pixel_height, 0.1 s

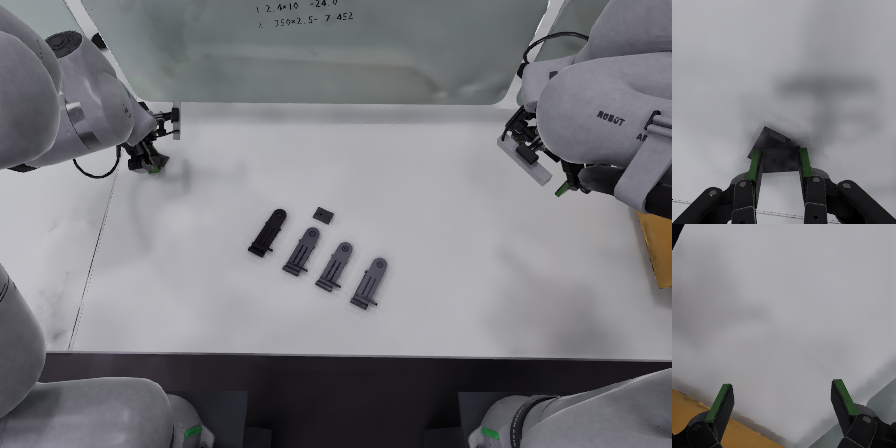R 313 613 382, 0 100 0, -63 0 78, 90. L -411 831 552, 2 100 6, 17 5 -98, 37. Camera 849, -1 90 43, 100 1 0

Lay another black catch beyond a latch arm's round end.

R537172237500500500501 L149156036500500500463
